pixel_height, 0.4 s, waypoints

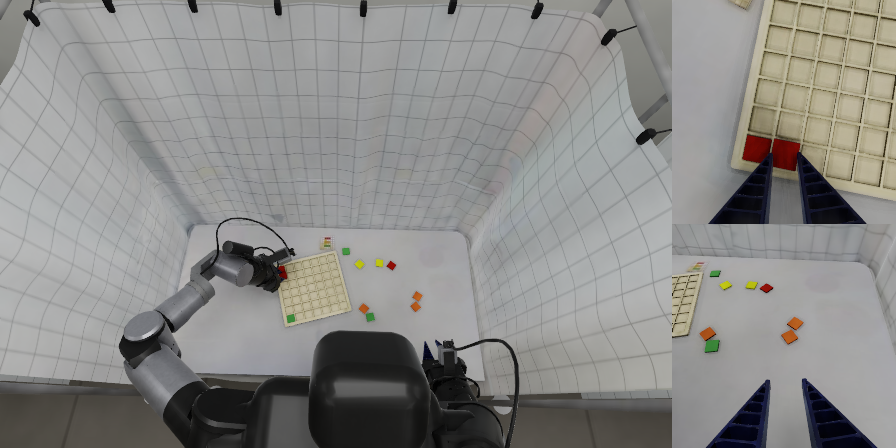R 266 1115 145, -12 56 82, 99 2 13, 30. L -183 1217 375, 42 88 21, 45 0 -89, 24. Camera 1244, 0 91 42, 100 0 0

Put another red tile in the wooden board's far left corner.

R432343127500500500499 L281276024499499500489
